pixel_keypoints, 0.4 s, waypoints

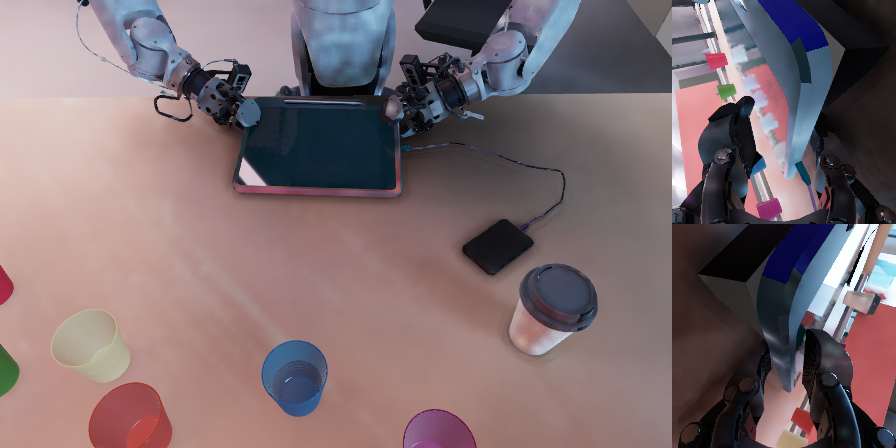R -170 -201 914, 81 58 13, 46 -47 -75, 26. L 107 -195 900, -88 43 22, 43 50 75, 43. Camera 597, -1 -64 -77

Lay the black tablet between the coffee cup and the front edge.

R366294493414353483418343504 L609310498556359480552349516
